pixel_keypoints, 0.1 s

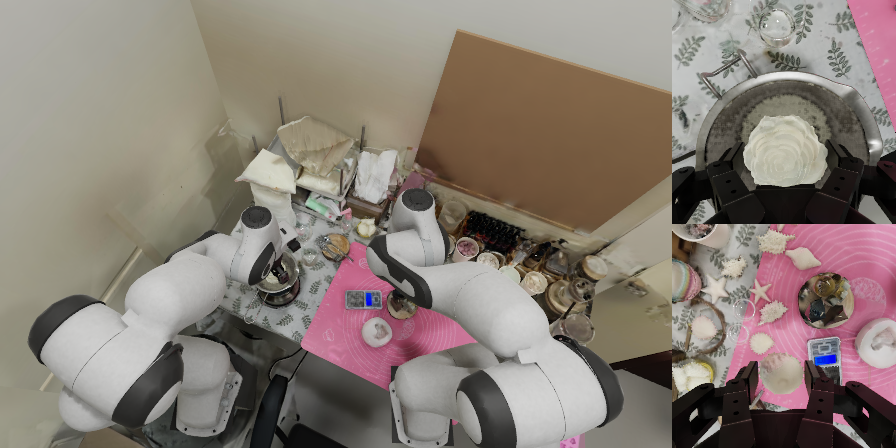R 170 97 1142, -2 46 89, -11 88 -46, 42. L -187 141 1181, -2 48 88, 64 68 -36, 71. Camera 1244, 2 -46 -89

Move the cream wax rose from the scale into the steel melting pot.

R565523500558537498557562502 L434547503449589503429551505
